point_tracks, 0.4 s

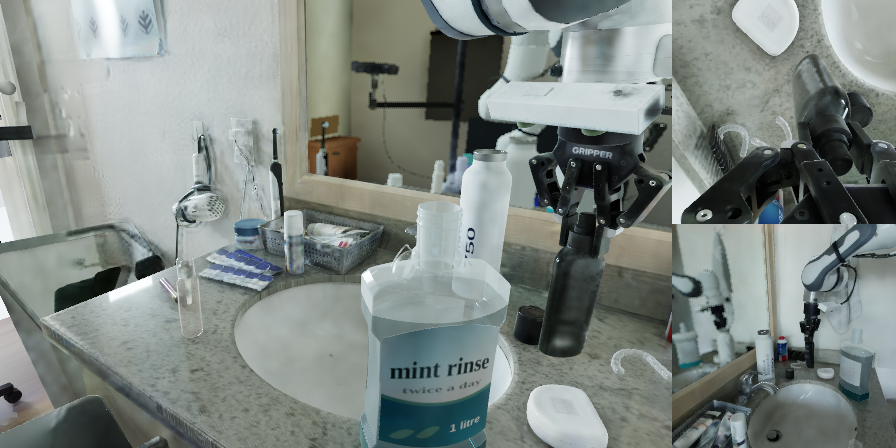R 276 18 481, 9 92 39, -55 -28 79, 33. Camera 363, 0 -94 -33
0: (599.6, 132.2, 0.434)
1: (608.7, 247.8, 0.460)
2: (561.4, 233.2, 0.501)

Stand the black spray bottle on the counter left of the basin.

0: (514.5, 128.1, 0.458)
1: (515.9, 232.6, 0.500)
2: (500.4, 227.9, 0.515)
